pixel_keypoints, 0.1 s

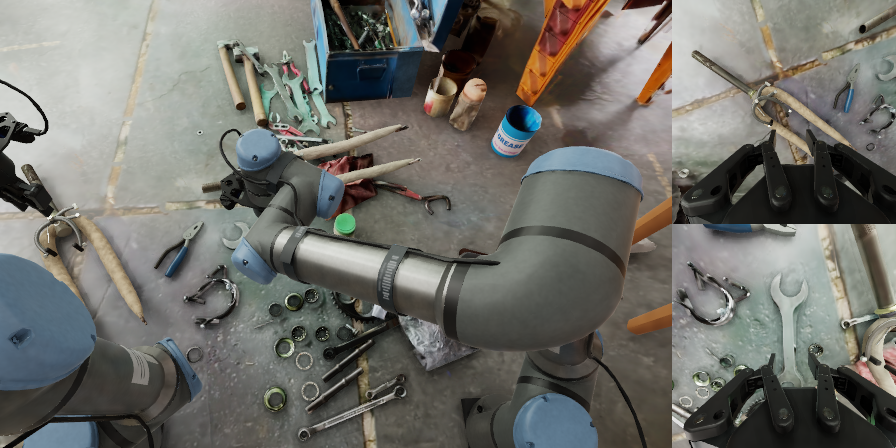R -143 18 921, -4 47 88, 26 -84 47, 53. L -612 -32 786, -3 48 88, 97 22 -8, 48. Camera 880, 4 -47 -88

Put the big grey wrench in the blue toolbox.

R437479518436538514448495517 L158424500216481500188471500
